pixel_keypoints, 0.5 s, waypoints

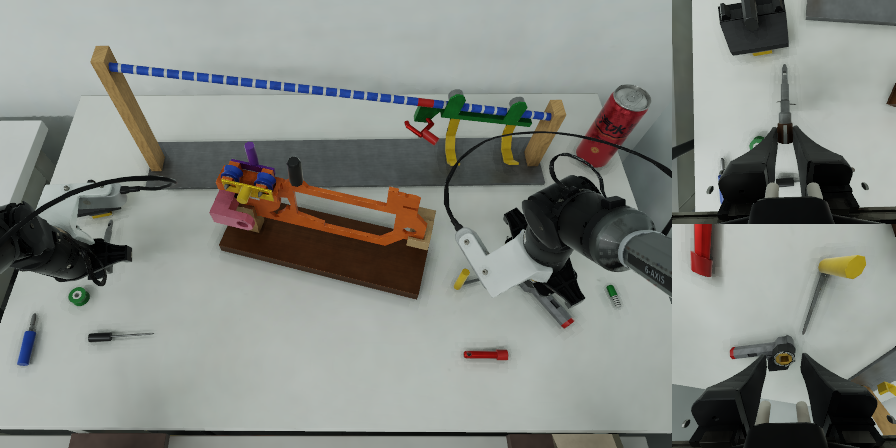R 286 68 709, 23 37 90, -42 -80 43, 41. L -347 60 724, -2 22 97, 100 -6 3, 18. Camera 705, -1 -50 -87

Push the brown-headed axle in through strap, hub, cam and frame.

R778508509756534537754479500 L220541500272561500256563500
